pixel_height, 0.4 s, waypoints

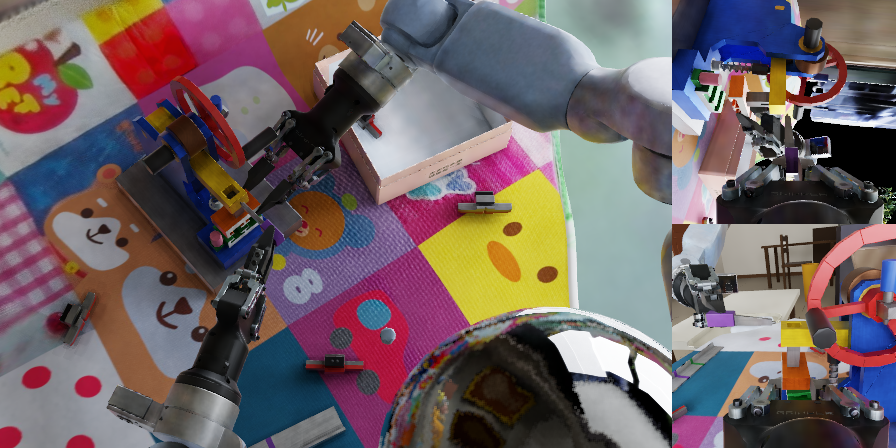R -101 1017 457, -69 34 -64, -65 9 75, 30. L -74 947 382, 32 4 95, -6 -100 6, 14. Camera 1113, 0 92 39, 100 0 0

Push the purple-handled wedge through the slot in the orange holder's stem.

R251198105500500500470 L270237166500500500486
